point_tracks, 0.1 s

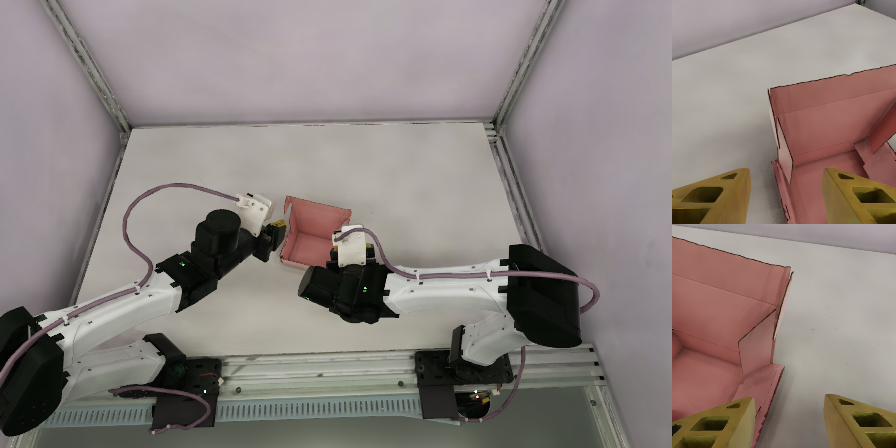R 38 53 849, 3 -52 85, 99 -10 -9, 33. L -134 -8 853, 47 -44 76, 85 45 -26, 34. Camera 900, 1 -53 -85
0: (354.2, 285.1, 0.746)
1: (341.3, 249.8, 0.852)
2: (366.0, 247.4, 0.847)
10: (236.5, 247.8, 0.761)
11: (283.7, 226.1, 0.846)
12: (263.4, 214.9, 0.860)

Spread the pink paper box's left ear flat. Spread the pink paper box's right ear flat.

0: (346.4, 278.6, 0.735)
1: (332.2, 240.0, 0.834)
2: (357.7, 239.8, 0.834)
10: (237.1, 247.8, 0.763)
11: (284.5, 226.5, 0.847)
12: (264.1, 215.1, 0.861)
